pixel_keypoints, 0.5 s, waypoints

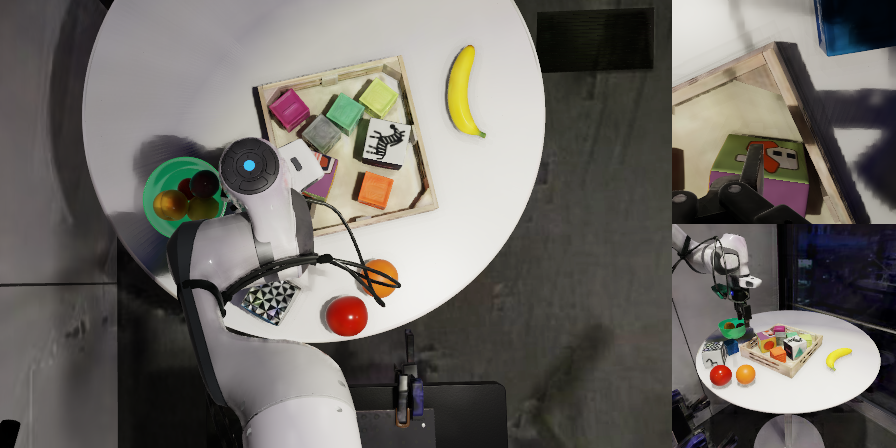R -112 -32 1063, -3 10 99, -98 -20 -1, 87. Camera 1200, 0 -8 -100

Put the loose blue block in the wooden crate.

R406529539448535534385532536
